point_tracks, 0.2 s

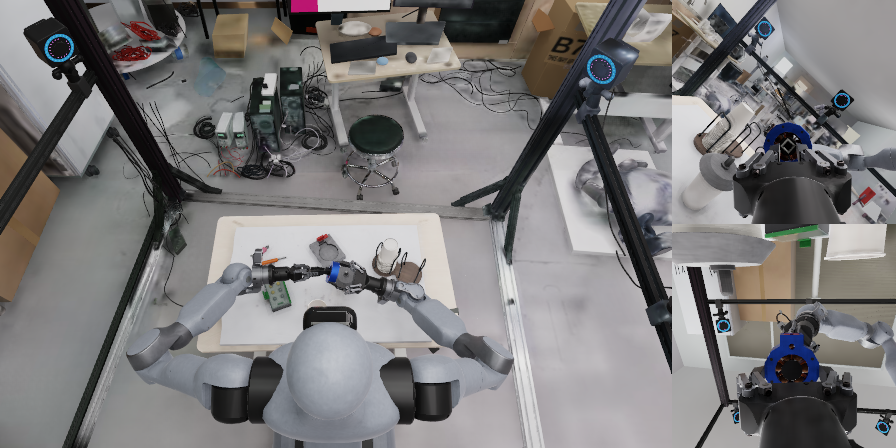R -13 164 1343, -94 -30 -16, -17 83 -53, 76. L -37 160 1342, 100 -6 7, 8 19 -98, 24. Camera 1459, 0 -54 -84
0: (364.9, 281.8, 1.362)
1: (334.7, 259.8, 1.369)
2: (329.7, 284.9, 1.318)
10: (289.7, 273.3, 1.334)
11: (325.4, 272.9, 1.321)
12: (324.7, 268.9, 1.363)

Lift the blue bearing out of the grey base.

0: (365.0, 281.7, 1.361)
1: (333.7, 264.9, 1.357)
2: (330.8, 279.4, 1.328)
10: (290.0, 273.1, 1.333)
11: (325.5, 271.6, 1.331)
12: (325.2, 269.7, 1.350)
